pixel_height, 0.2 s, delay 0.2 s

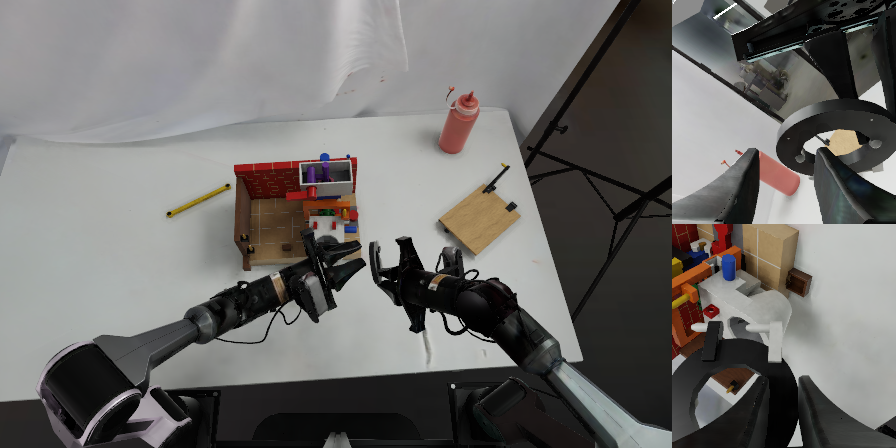R 84 723 229, -54 74 40, 17 57 -81, 17. L 30 684 258, 91 3 42, 23 79 -56, 30. Camera 940, -1 91 42, 100 1 0

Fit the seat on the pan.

R385278216500500500483 L348260252499499501501
